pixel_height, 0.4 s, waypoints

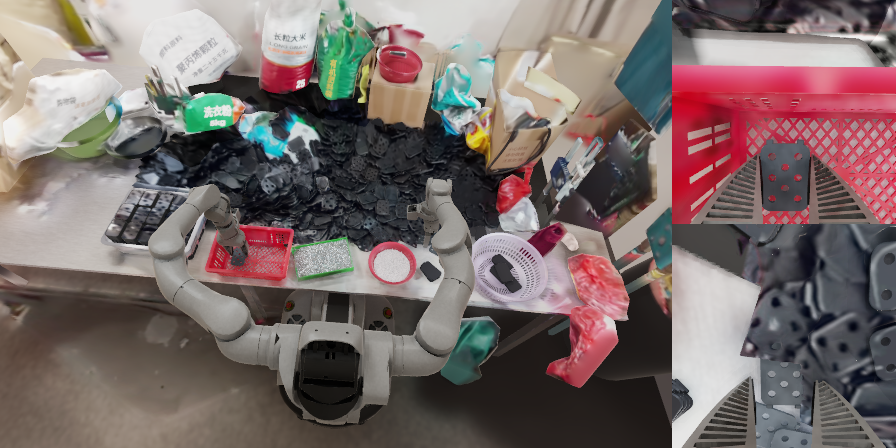R 396 1330 788, 9 100 -2, 19 0 98, 67. L -394 1323 707, 0 100 0, 100 0 -9, 53. Camera 1346, 1 84 54, 100 -1 0

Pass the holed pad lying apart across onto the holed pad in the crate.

R426238016500500500489 L239253022501500500519
